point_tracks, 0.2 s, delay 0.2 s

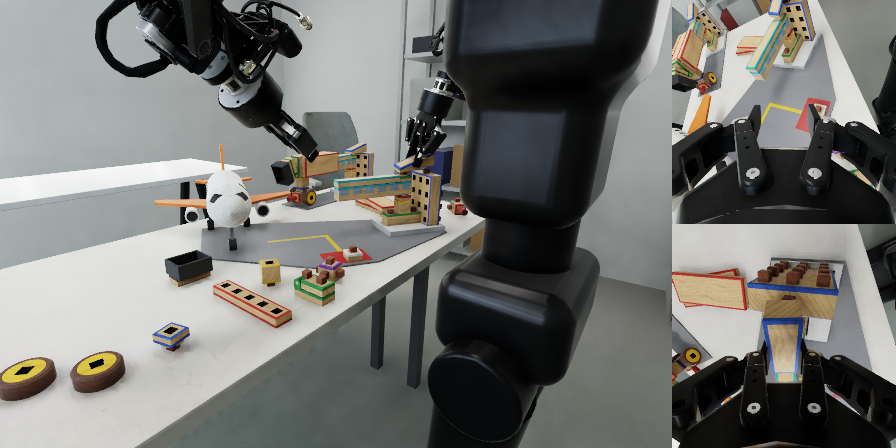R 191 -156 914, -26 87 41, 32 48 -81, 32. L -57 -126 620, 41 33 85, 65 55 -53, 50. Camera 296, 0 -96 -29
0: (432.0, 111.2, 0.865)
1: (408.8, 156.5, 0.935)
2: (419.2, 163.8, 0.893)
10: (259.3, 104.3, 0.518)
11: (314.8, 157.6, 0.601)
12: (289.5, 139.0, 0.639)

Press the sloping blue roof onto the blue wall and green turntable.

0: (431.0, 111.1, 0.865)
1: (410.6, 158.4, 0.923)
2: (414.8, 161.4, 0.907)
10: (259.5, 104.3, 0.519)
11: (315.3, 157.9, 0.601)
12: (289.4, 138.8, 0.639)
